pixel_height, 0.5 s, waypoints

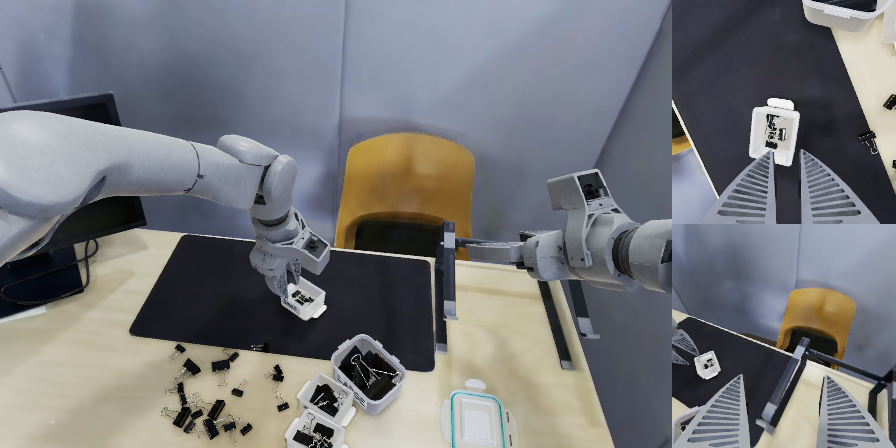R 274 510 552, -26 64 72, 94 0 33, 88. L -69 722 643, 6 97 23, -49 23 -84, 27. Camera 800, 2 65 76, 100 -3 0

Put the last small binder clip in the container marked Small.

R500244290500500500502 L265332053473444500501
